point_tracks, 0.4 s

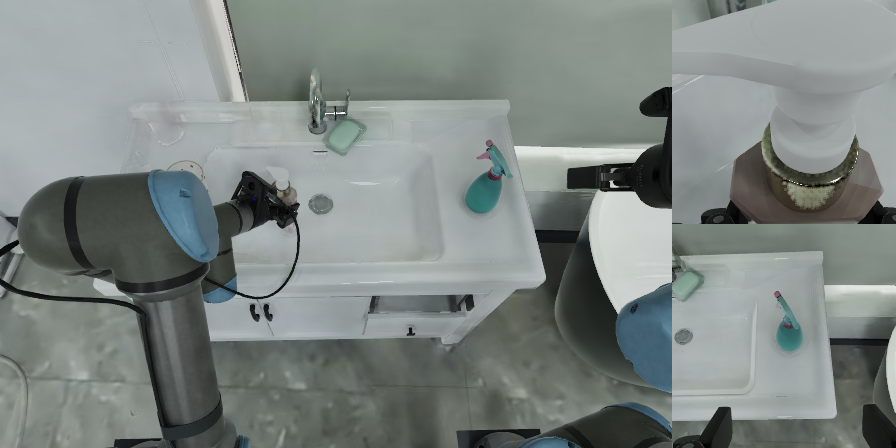R 374 -62 645, -3 -6 100, 100 -1 3, 87. L -126 -63 1146, 48 -26 84, 78 56 -28, 68. Camera 972, 1 -46 -89
0: (664.6, 176.1, 0.526)
1: (563.6, 180.0, 0.644)
2: (637.8, 179.8, 0.647)
10: (255.4, 210.1, 1.046)
11: (298.9, 208.7, 1.134)
12: (272.6, 189.5, 1.158)

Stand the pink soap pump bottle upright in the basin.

0: (664.7, 176.1, 0.526)
1: (563.4, 180.0, 0.644)
2: (638.0, 179.7, 0.647)
10: (255.5, 210.6, 1.050)
11: (292.8, 204.8, 1.144)
12: (278.4, 194.3, 1.157)
